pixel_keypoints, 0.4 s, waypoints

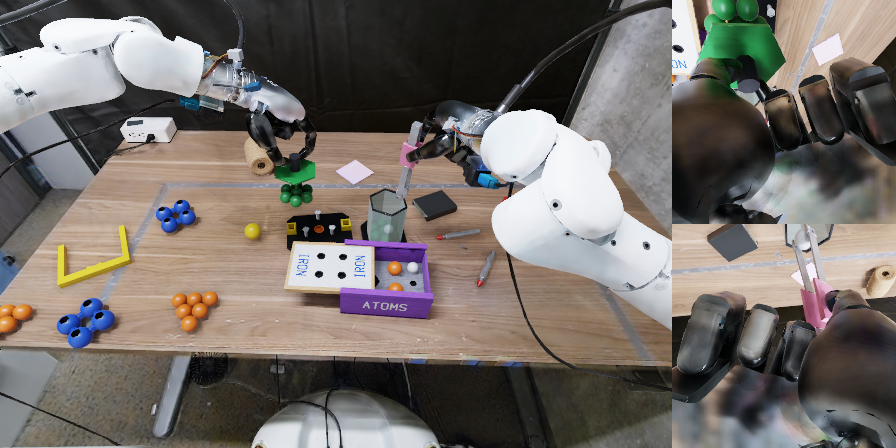R 134 -126 611, -45 32 84, -51 68 -53, 19, tips -19 -146 239, -19 -176 240, -3 -138 146, 20 -138 142, 36 -148 131. L -77 -118 654, 13 75 65, 64 -56 52, 17, tips -27 154 226, -29 180 227, -6 148 137, 11 154 131, 27 162 117. Camera 631, -1 -68 -73

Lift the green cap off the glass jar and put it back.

R614344529574386528562400537i500499500 L443309501463401494455409506t500499500i500500500r500500500
